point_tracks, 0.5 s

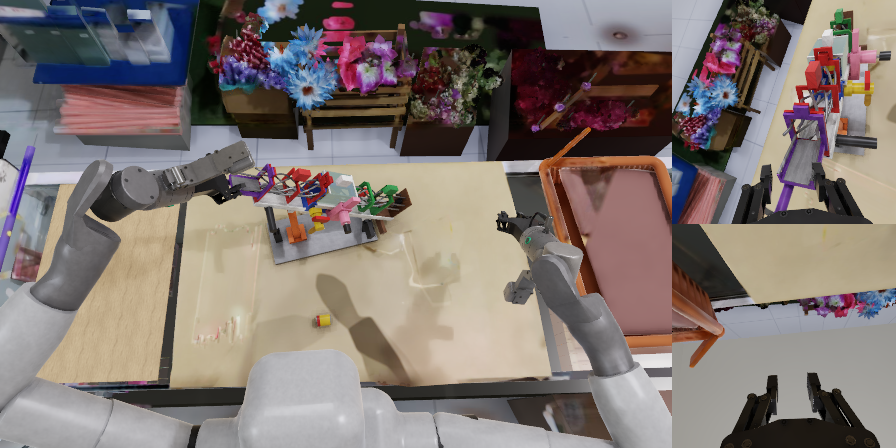R 379 -16 964, 6 -36 93, -100 -8 3, 28. L -192 -92 847, 41 -20 89, 40 92 2, 39. Camera 1125, -1 -40 -92
0: (531.2, 238.1, 0.852)
1: (522.8, 217.5, 0.964)
2: (500.5, 215.9, 0.965)
10: (190.3, 183.2, 0.740)
11: (241.0, 189.9, 0.848)
12: (228.4, 161.2, 0.846)

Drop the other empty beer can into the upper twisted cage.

0: (531.2, 238.1, 0.853)
1: (522.9, 217.6, 0.964)
2: (500.5, 215.9, 0.965)
10: (217.3, 207.6, 0.761)
11: (258.0, 204.4, 0.874)
12: (260.6, 175.9, 0.849)
